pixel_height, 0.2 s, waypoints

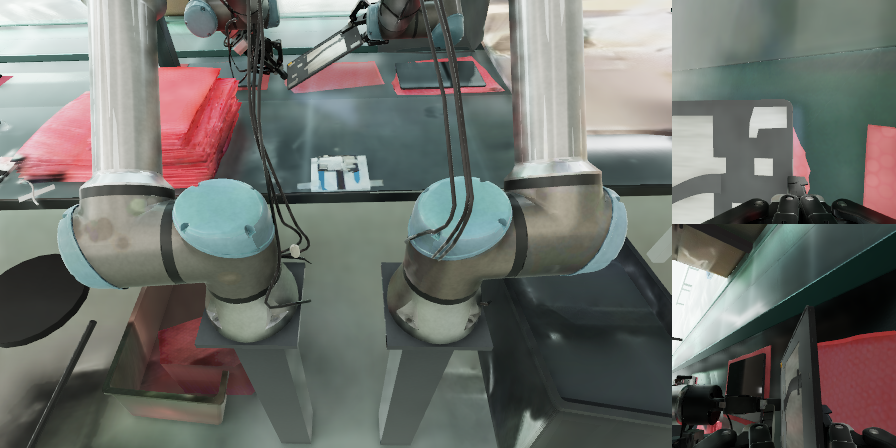R 29 438 1115, -80 54 27, 57 82 5, 37. L -170 545 1111, 61 79 4, -79 62 -5, 0. Camera 565, -2 74 68, 100 2 0

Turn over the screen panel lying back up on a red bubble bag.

R344029144494491502498
